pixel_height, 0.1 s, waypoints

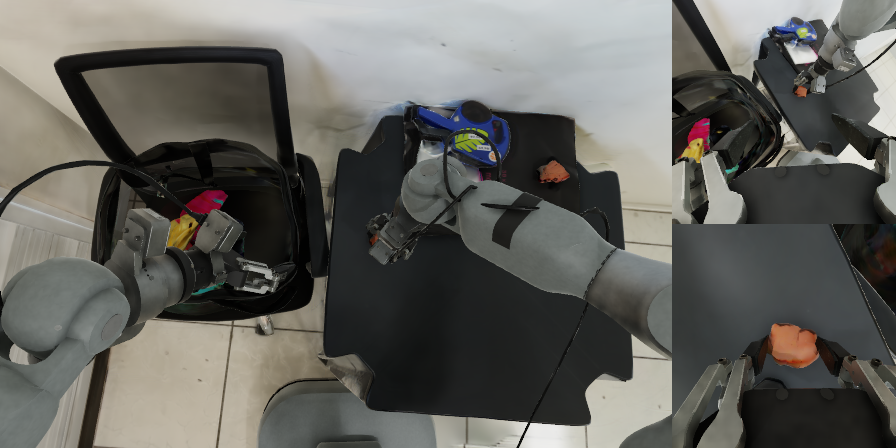R 133 879 137, -12 99 -9, -77 -4 63, 64. L -84 626 90, 53 80 28, 79 -34 -51, 100. Camera 894, 3 98 21, 100 -3 0

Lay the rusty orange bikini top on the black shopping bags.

R382246015500500500495 L270250268500501501501
